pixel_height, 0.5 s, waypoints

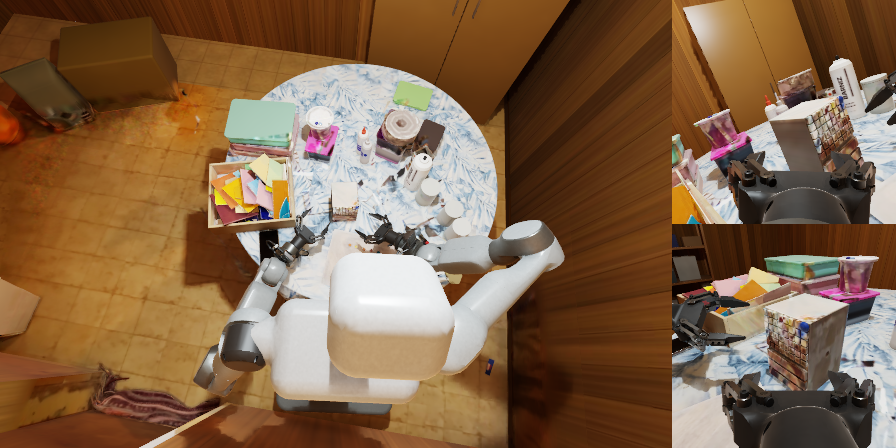R 126 1241 464, -70 42 57, 64 2 77, 89. L -36 1224 484, 57 12 81, 74 35 -57, 89. Camera 1338, 2 94 34, 100 -2 0

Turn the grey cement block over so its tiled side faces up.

R360217098517490512500 L328214095507512507500
